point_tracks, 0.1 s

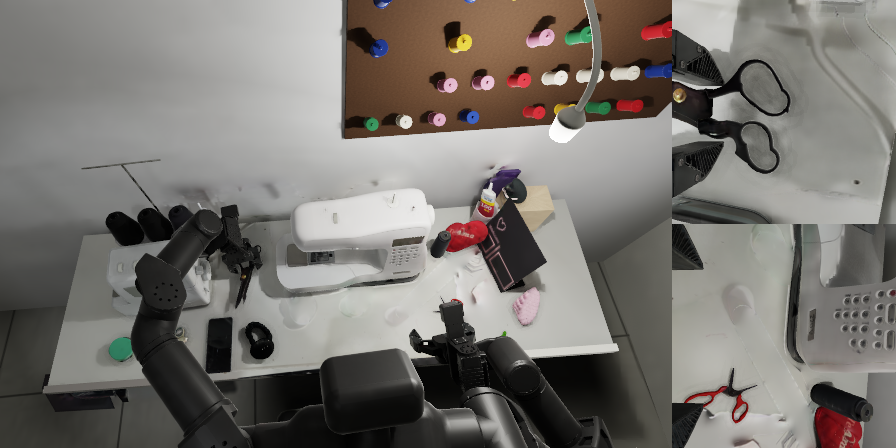R 262 271 1123, -10 -13 99, 98 -18 8, 108. L -276 136 1323, 1 44 90, 97 -23 10, 54. Camera 1293, -1 -45 -89
0: (451.7, 344.5, 1.004)
1: (411.7, 330.9, 1.118)
2: (458.2, 321.3, 1.127)
10: (239.4, 253.0, 1.215)
11: (259.4, 264.6, 1.326)
12: (236.1, 270.4, 1.319)

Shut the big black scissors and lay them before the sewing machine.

10: (239.4, 253.1, 1.215)
11: (253.1, 266.2, 1.325)
12: (242.6, 268.8, 1.321)
